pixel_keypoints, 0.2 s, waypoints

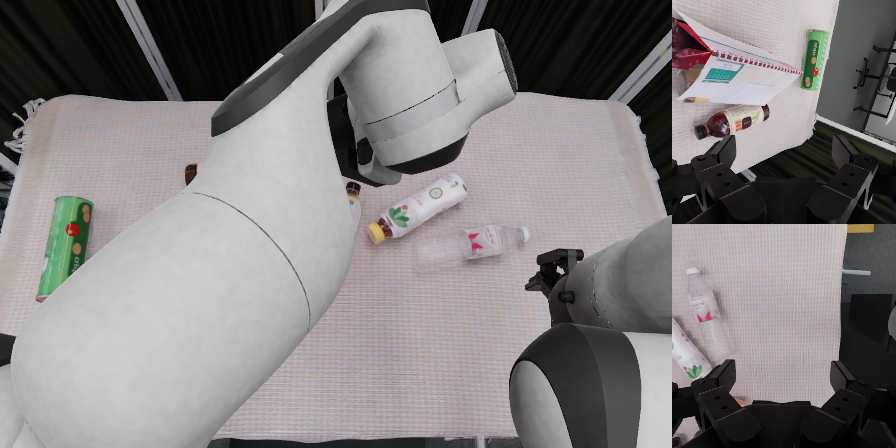R 245 122 538, 0 34 94, -5 94 -34, 85. L -78 -109 654, -76 16 63, -65 -14 -75, 85. Camera 856, 0 -37 -93

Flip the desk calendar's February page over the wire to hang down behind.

L510355511421376510472404509
